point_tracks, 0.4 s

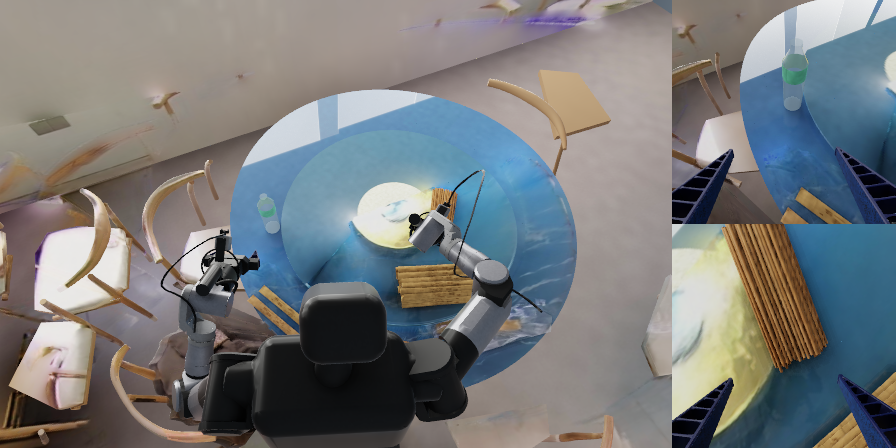R 358 43 1436, 30 2 95, 85 46 -27, 103. L -311 86 1248, 8 -43 90, 100 6 -6, 103. Camera 1348, -1 -50 -86
0: (430.8, 236.2, 1.322)
1: (417.9, 228.1, 1.453)
2: (448.3, 243.6, 1.420)
10: (226.8, 271.1, 1.140)
11: (258.1, 252.1, 1.244)
12: (220.3, 249.5, 1.251)

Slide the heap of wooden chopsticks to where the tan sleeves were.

0: (435.5, 235.9, 1.333)
1: (421.3, 226.7, 1.463)
2: (452.7, 240.2, 1.433)
10: (226.8, 271.0, 1.140)
11: (258.1, 252.1, 1.244)
12: (220.3, 249.5, 1.251)
